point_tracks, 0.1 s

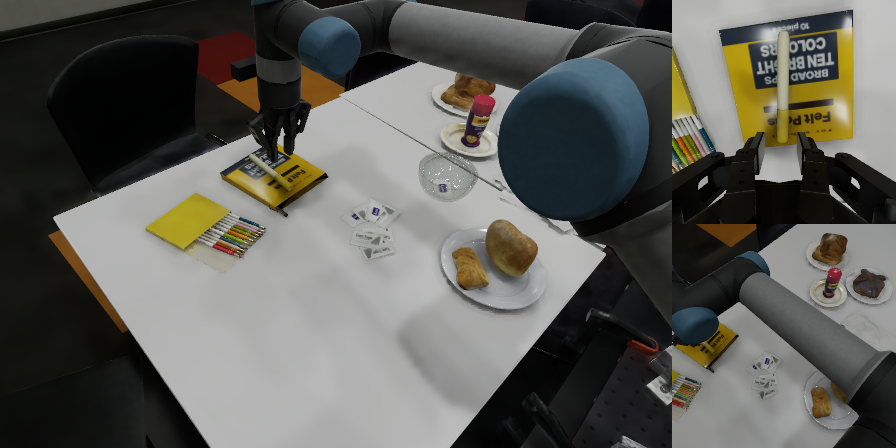R -107 -145 845, -7 71 70, 72 -45 53, 30. Camera 608, 7 -70 -71
0: (279.5, 92.4, 0.761)
1: (270.5, 154.0, 0.832)
2: (290.7, 144.6, 0.858)

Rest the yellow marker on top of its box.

0: (279.2, 72.2, 0.735)
1: (260.9, 141.4, 0.796)
2: (298.9, 124.8, 0.844)
